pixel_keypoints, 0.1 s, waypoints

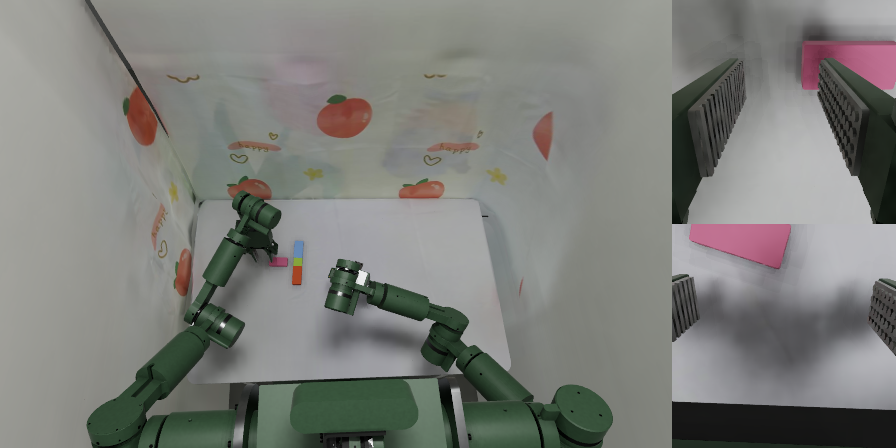R 61 194 1257, 10 28 96, 93 32 -18, 85. L -240 112 1307, 0 50 87, 100 1 -1, 40. Camera 1271, 0 -43 -90

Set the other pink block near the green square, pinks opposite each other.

R506576513499567515525593509 L422525500438550500417550500
